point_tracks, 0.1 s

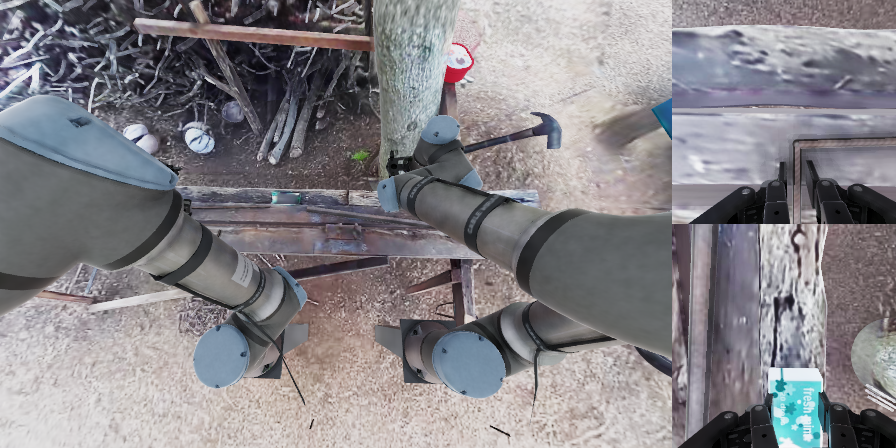R 247 -100 820, 2 37 93, 2 -93 37, 40. L -532 -36 824, 1 38 92, 100 0 -2, 21. Camera 754, -2 -38 -93
0: (416.6, 176.2, 0.708)
1: (407.1, 203.1, 0.808)
2: (405.6, 187.9, 0.831)
10: (161.1, 197.4, 0.713)
11: (190.8, 213.9, 0.823)
12: (179.4, 213.9, 0.824)

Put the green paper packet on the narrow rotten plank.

0: (416.0, 177.4, 0.714)
1: (406.2, 199.0, 0.821)
2: (405.7, 193.9, 0.829)
10: (161.1, 197.3, 0.713)
11: (190.9, 213.9, 0.824)
12: (179.4, 213.9, 0.824)
